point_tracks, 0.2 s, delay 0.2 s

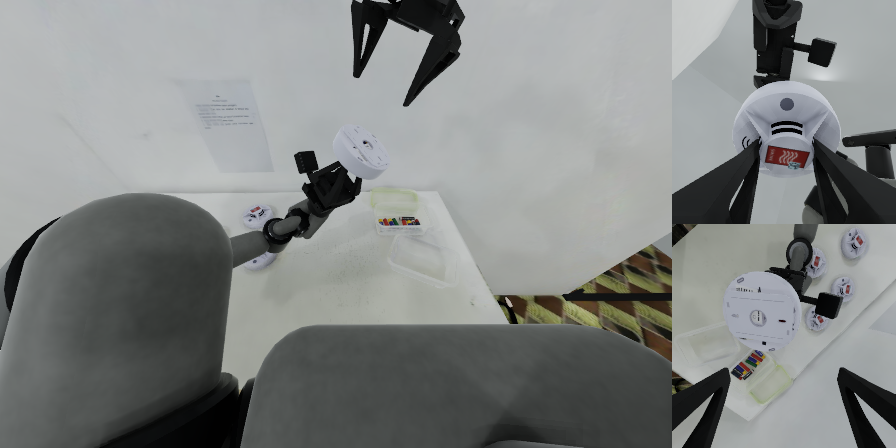R 68 -204 294, -33 66 67, -72 -63 27, 90. L 28 -103 351, 48 -49 -73, -69 30 -66, 43. Base. Camera 494, -1 -70 -72
0: (439.4, -47.3, 0.213)
1: (414.9, 100.4, 0.279)
2: (354.9, 66.1, 0.309)
10: (322.1, 203.1, 0.439)
11: (339.9, 166.1, 0.330)
12: (363.5, 162.1, 0.372)
base: (0.000, 0.000, 0.000)

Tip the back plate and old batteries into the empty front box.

0: (389.2, -15.1, 0.225)
1: (376.4, 119.1, 0.291)
2: (321.8, 83.9, 0.320)
10: (311.3, 205.0, 0.453)
11: (324.4, 157.9, 0.367)
12: (332.0, 156.8, 0.380)
